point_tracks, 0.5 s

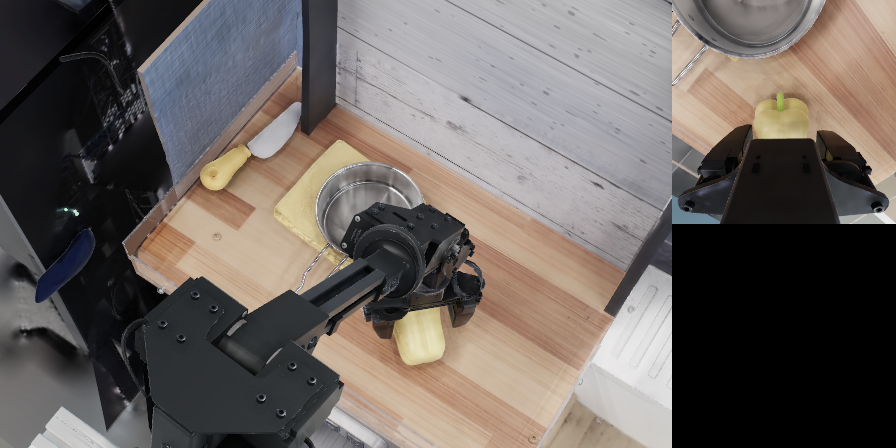R 71 79 888, 1 44 90, 99 -15 7, 51. Camera 866, 0 -45 -89
0: (430.0, 258.2, 0.780)
1: (378.8, 323.1, 0.886)
2: (460.6, 309.7, 0.890)

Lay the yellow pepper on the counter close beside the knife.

0: (430.6, 261.2, 0.786)
1: (388.2, 324.9, 0.891)
2: (449.2, 315.5, 0.895)
